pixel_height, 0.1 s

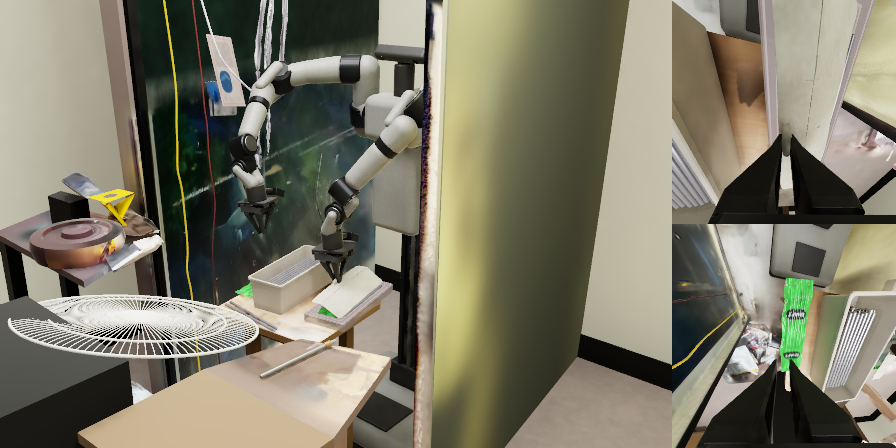R -216 712 1900, 13 99 -7, 84 -15 -52, 14. L 3 781 1708, 12 99 -7, 86 -14 -49, 9. Camera 853, 0 34 94, 100 0 0

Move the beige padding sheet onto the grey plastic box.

R262230141500500500499 L337269100501500500491
